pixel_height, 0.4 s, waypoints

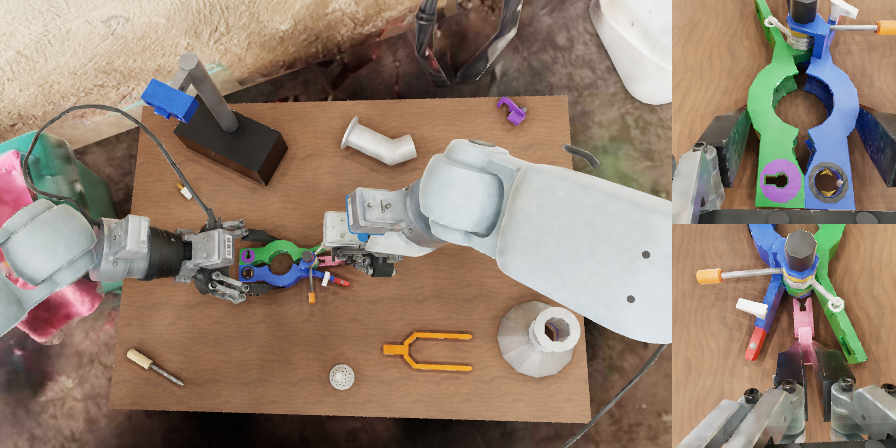R -82 854 182, -49 87 -3, -5 0 100, 8. L -175 854 176, 76 64 4, 5 0 -100, 63. Camera 967, -11 96 26, 99 11 0

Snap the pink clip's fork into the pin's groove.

R341260114499503498492 L278264113499500500486
